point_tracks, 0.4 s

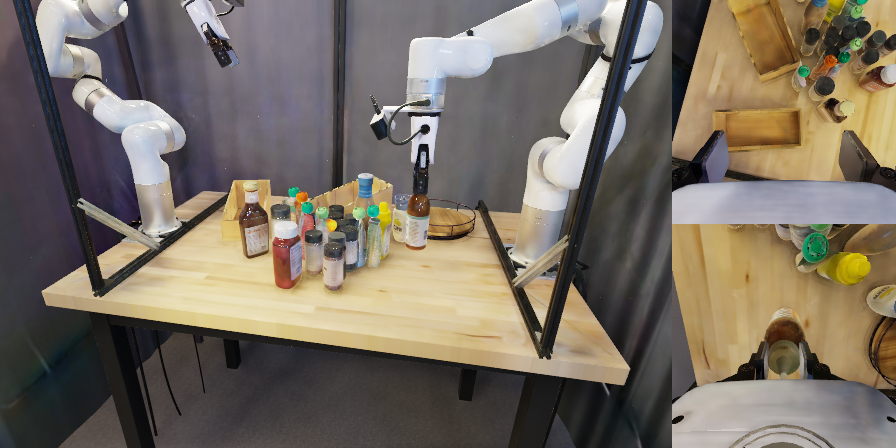R 190 -86 892, 2 92 38, 16 -38 91, 31. L -276 -420 1042, 44 83 34, 3 37 -93, 87. Camera 502, 0 -92 -39
0: (423.6, 132.5, 0.846)
1: (420.4, 189.5, 0.869)
2: (419.7, 182.9, 0.915)
10: (206.3, 19.8, 1.001)
11: (227.0, 65.3, 0.992)
12: (235.6, 65.6, 1.092)

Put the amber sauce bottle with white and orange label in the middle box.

0: (423.5, 74.4, 0.816)
1: (418.8, 133.8, 0.853)
2: (418.6, 132.3, 0.871)
10: (213.7, 51.1, 0.980)
11: (235.3, 99.2, 0.988)
12: (237.4, 96.2, 1.072)
